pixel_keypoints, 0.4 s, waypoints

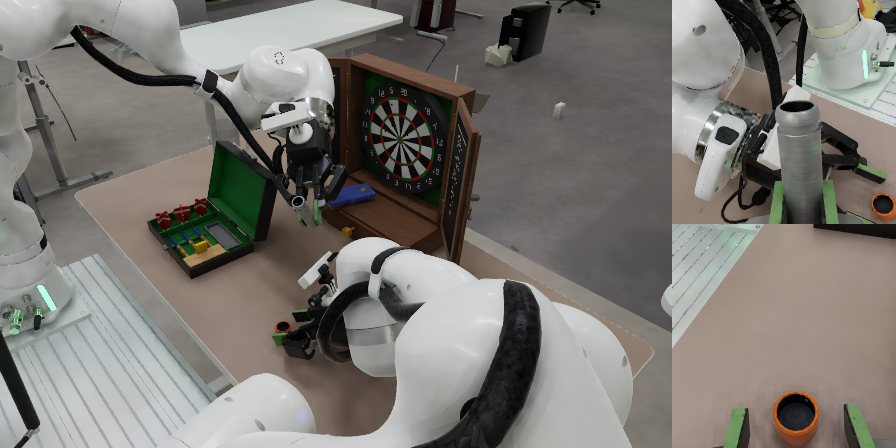R -84 184 942, -76 17 63, 48 -50 72, 54. L -44 -11 888, 2 89 -45, -96 13 23, 22. Camera 720, 0 -82 -58

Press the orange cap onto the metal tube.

R499650509435676507460634510 L475401501468492498479488504
